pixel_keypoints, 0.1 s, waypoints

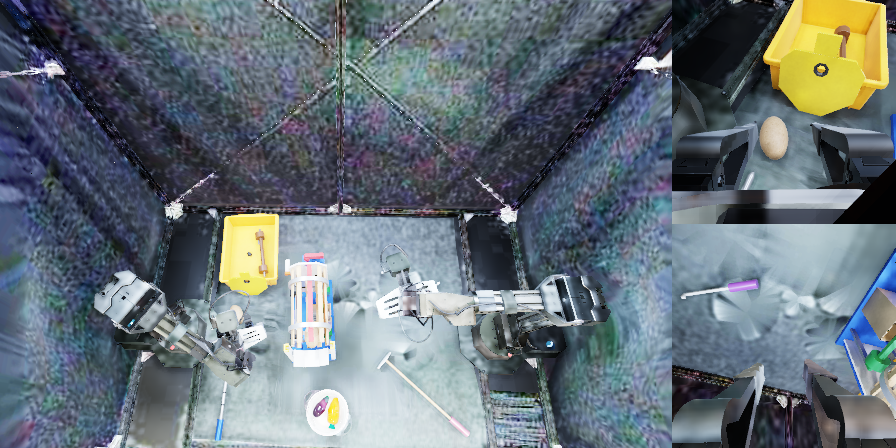R 161 197 1013, -10 12 99, -94 30 -13, 30. L -288 273 1123, -26 -42 87, 94 -31 13, 47. Camera 1236, -1 -45 -89

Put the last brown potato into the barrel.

R574618500571607501550618500 L402679524411630522387642520
